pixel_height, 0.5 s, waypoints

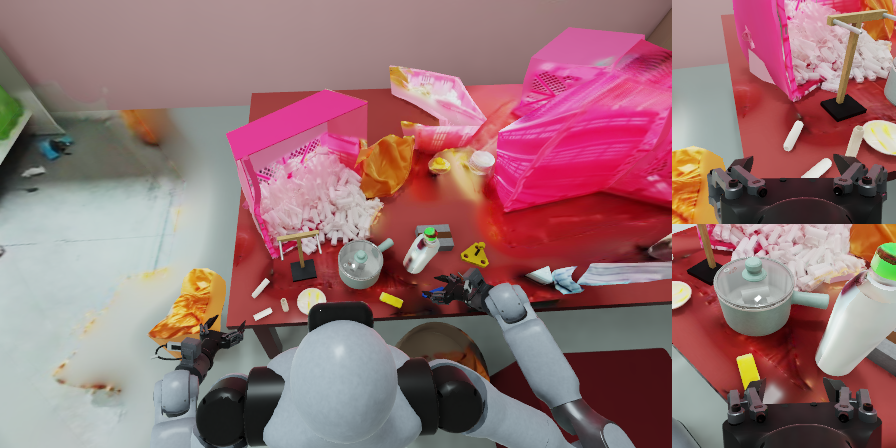R 313 1109 512, -44 74 51, 71 -7 70, 66. L -320 1109 397, 19 56 81, 98 -3 -21, 90. Camera 1256, 0 83 56, 100 0 0

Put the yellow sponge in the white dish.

R410292088489470493492
